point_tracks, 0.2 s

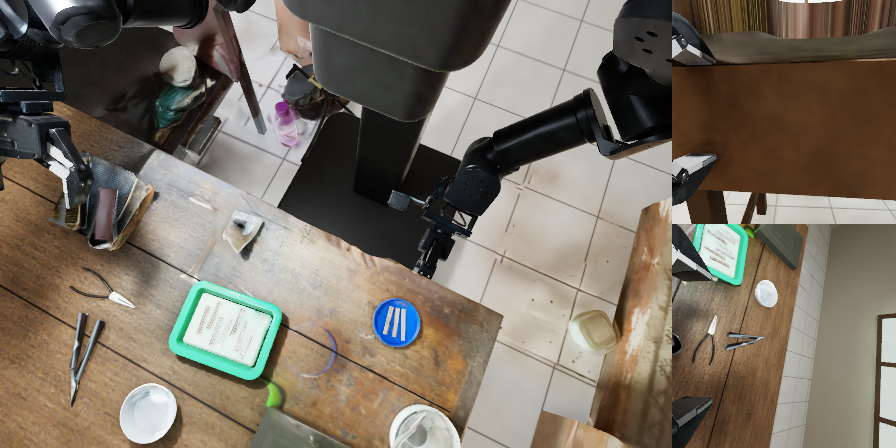R -392 -19 505, -13 94 33, -99 -15 5, 107. L 159 130 781, -44 90 -2, 11 8 99, 88. Camera 691, 0 -30 -96
0: (22.6, 115.0, 0.465)
1: (82.0, 216.8, 0.502)
2: (-9.8, 202.3, 0.509)
10: (440.7, 234.9, 0.783)
11: (412.4, 286.0, 0.834)
12: (417.2, 290.7, 0.727)

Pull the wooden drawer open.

10: (441.2, 233.0, 0.791)
11: (413.3, 283.3, 0.844)
12: (417.8, 288.4, 0.738)
